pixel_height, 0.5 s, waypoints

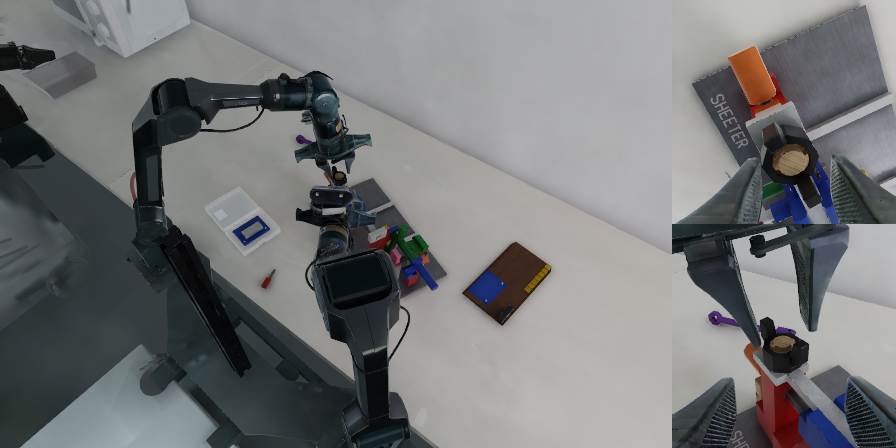R 5 752 616, 8 26 96, 100 -2 -7, 59. L 4 749 695, 16 99 6, 98 -17 13, 38. Camera 907, 0 81 58, 100 0 0

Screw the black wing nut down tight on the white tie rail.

R339196154500500500501 L339173141499498500501
